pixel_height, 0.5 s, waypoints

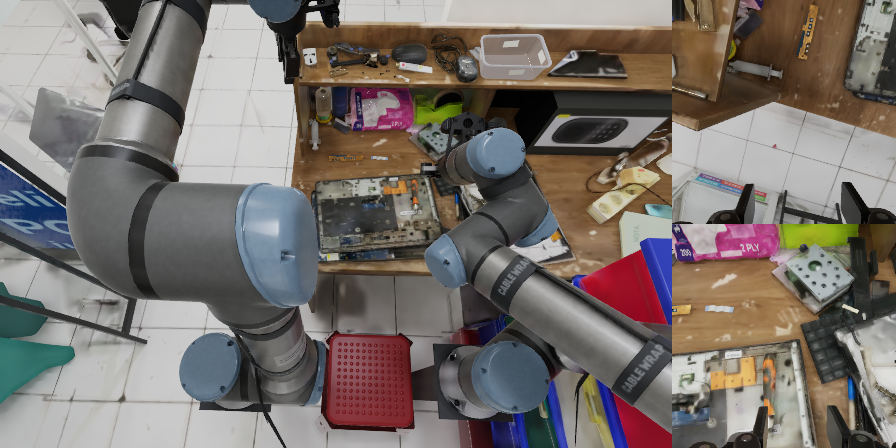R 246 705 479, 2 88 47, 100 0 -4, 43. L -114 543 646, -14 99 7, 24 10 -97, 62. Camera 908, -1 90 44, 100 1 0

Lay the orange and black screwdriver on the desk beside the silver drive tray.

R420184114500499500498 L307059296487532513496
